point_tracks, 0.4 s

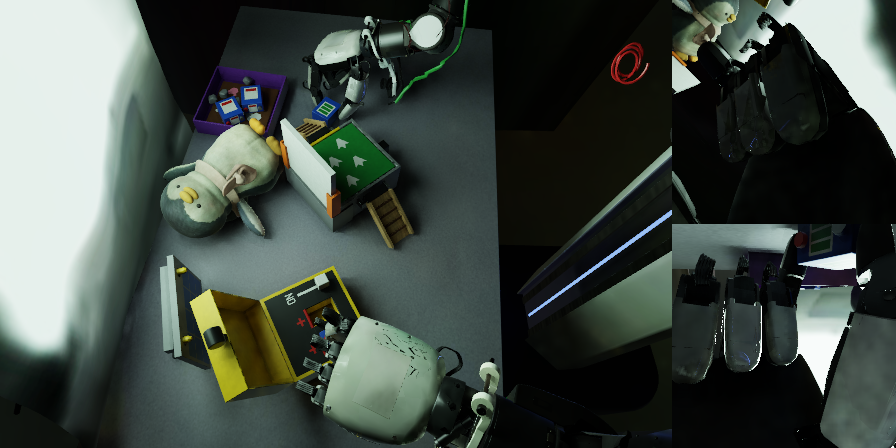R -9 -236 865, -45 86 25, 82 50 -26, 39, tips 41 104 69, 45 40 75, 24 75 5, 38 73 -10, 51 70 -25. L 24 137 480, -6 -35 93, -92 -33 -19, 35, tips 34 -99 76, 37 -39 78, 22 -73 12, 37 -72 -1, 51 -71 -14. Camera 678, 0 -46 -89
0: (358.8, 49.4, 0.835)
1: (319.5, 100.6, 0.872)
2: (343.5, 113.2, 0.857)
3: (0.041, 0.104, 0.069)
4: (0.045, 0.040, 0.075)
5: (0.024, 0.075, 0.005)
6: (0.038, 0.073, -0.010)
7: (0.051, 0.070, -0.025)
10: (373.1, 433.2, 0.368)
11: (335.2, 339.5, 0.475)
12: (380.0, 353.2, 0.485)
13: (0.034, -0.099, 0.076)
14: (0.037, -0.039, 0.078)
15: (0.022, -0.073, 0.012)
16: (0.037, -0.072, -0.001)
17: (0.051, -0.071, -0.014)

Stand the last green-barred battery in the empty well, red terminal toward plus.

0: (359.9, 38.3, 0.812)
1: (327.5, 95.5, 0.844)
2: (335.9, 99.9, 0.838)
10: (373.1, 433.3, 0.368)
11: (332.6, 338.6, 0.474)
12: (382.5, 353.8, 0.486)
13: (0.034, -0.099, 0.075)
